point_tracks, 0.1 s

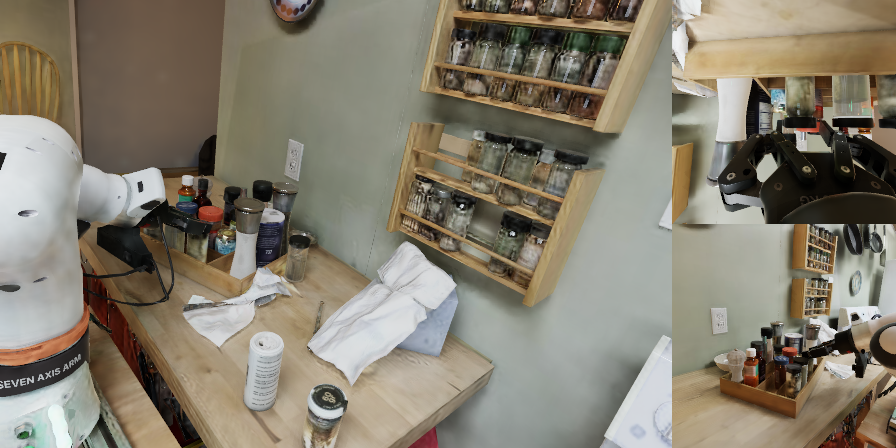R -304 -2 932, 43 20 88, -81 -35 47, 60. Camera 520, 18 -91 -37
0: (153.8, 211.0, 0.826)
1: (210.0, 229.5, 0.913)
2: (186.0, 216.9, 0.951)

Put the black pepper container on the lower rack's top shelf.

0: (151.2, 208.8, 0.819)
1: (208.1, 228.1, 0.905)
2: (184.2, 215.4, 0.943)
